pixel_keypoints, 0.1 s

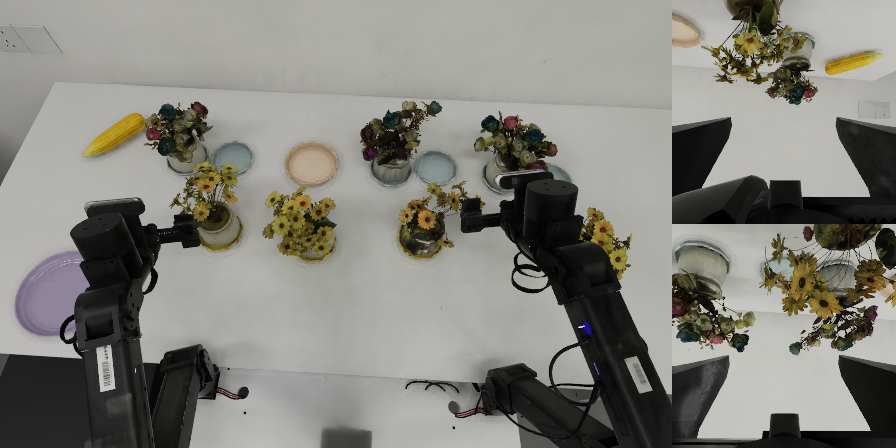R 287 -44 742, -8 -42 90, -99 9 -5, 87. L -313 -9 710, -12 -49 86, -99 13 -6, 87. Camera 889, 0 -47 -89

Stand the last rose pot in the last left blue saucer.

R716554452716499452653498460 L301550500290498500355486500
